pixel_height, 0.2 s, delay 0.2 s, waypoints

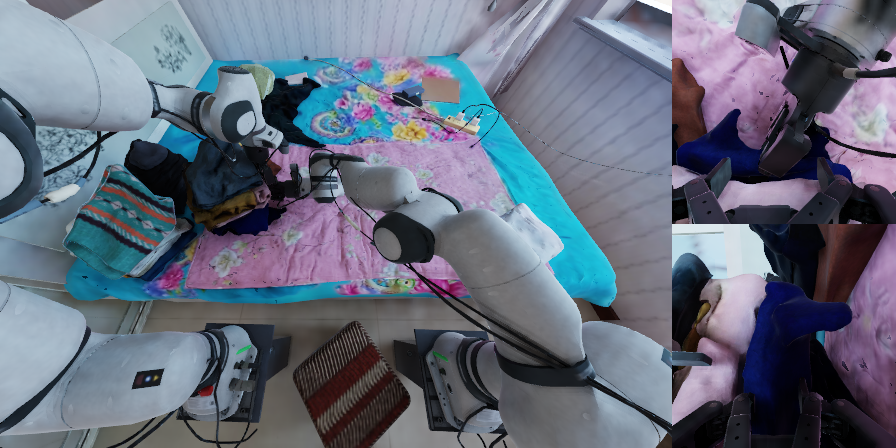R -330 608 496, -100 -2 -4, -2 100 0, 41. L -283 555 499, -12 99 -8, 56 0 -83, 89. Camera 715, -1 88 48, 100 2 0

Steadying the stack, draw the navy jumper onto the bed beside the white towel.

R258189110500501500462 L265181160500500500500
